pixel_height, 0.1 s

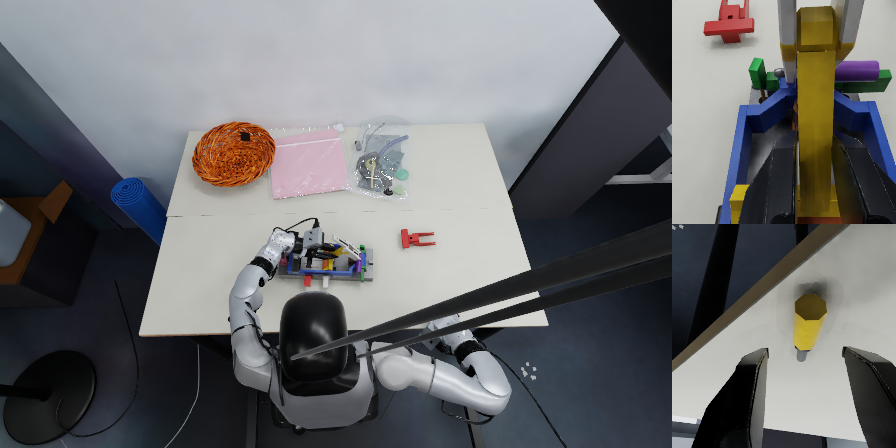R 304 1013 260, 32 89 31, -70 0 72, 36. L -19 951 435, 92 39 -5, -5 0 -100, 14. Camera 1046, -1 87 49, 100 2 0

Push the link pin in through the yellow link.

R448318026500501501501 L335254094500500500496
